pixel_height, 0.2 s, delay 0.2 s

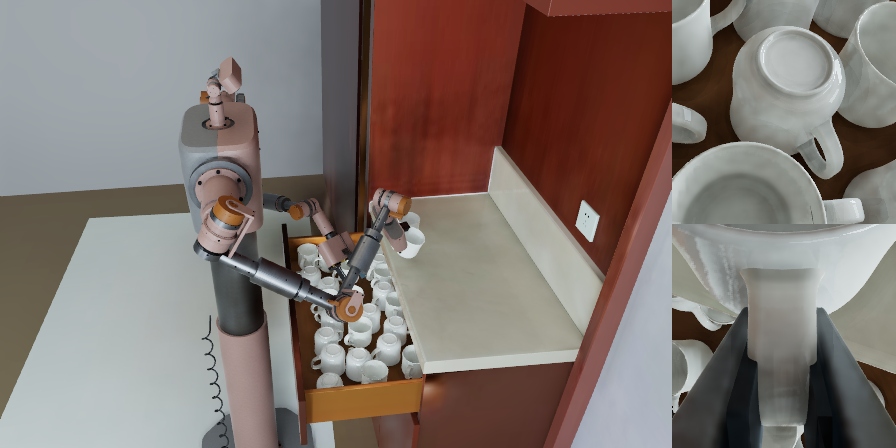R 192 1118 1521, 24 87 43, 42 30 -86, 9. L 65 1287 1553, 50 65 -58, -63 -19 -75, 78. Camera 1440, 0 56 83, 100 0 0

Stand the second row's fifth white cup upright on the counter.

R402247314486485473491 L355284140515504499500
